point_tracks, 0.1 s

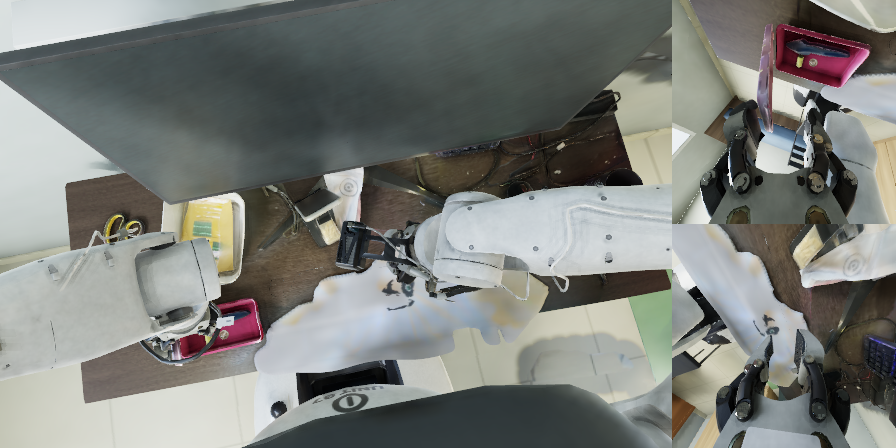R 99 53 738, -26 14 96, 18 -97 19, 29. L -245 185 710, -22 49 84, 90 -24 37, 60. Camera 902, 0 -19 -98
0: (425.8, 249.0, 0.623)
1: (391.7, 268.9, 0.734)
2: (396.1, 240.7, 0.743)
10: (181.1, 313.2, 0.608)
11: (211.6, 328.0, 0.725)
12: (161.9, 344.4, 0.695)

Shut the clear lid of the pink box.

0: (425.8, 249.3, 0.624)
1: (391.7, 269.0, 0.734)
2: (396.1, 241.0, 0.743)
10: (209.5, 312.4, 0.631)
11: (227.5, 324.3, 0.749)
12: (180.8, 340.6, 0.713)
